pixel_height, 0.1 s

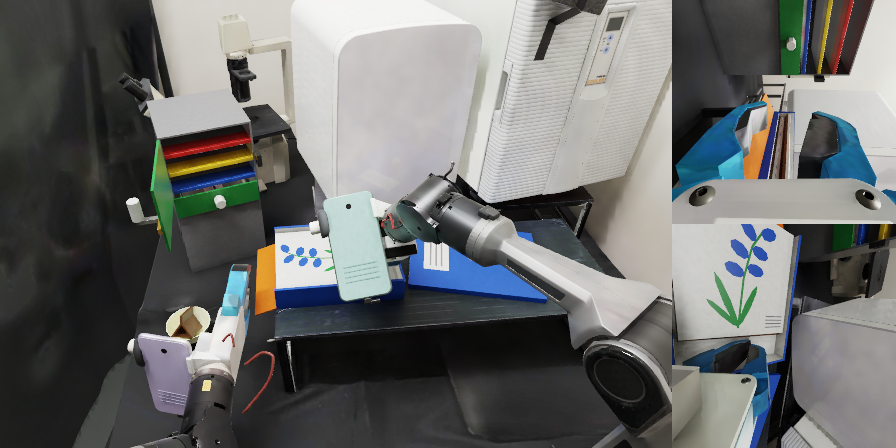R 71 550 653, -19 71 67, -20 -70 68, 0. L -160 569 580, -7 4 100, 0 -100 4, 40. Camera 744, 0 61 79, 100 1 0

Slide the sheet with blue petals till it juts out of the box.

R376245187501500501500 L243283175500500500499
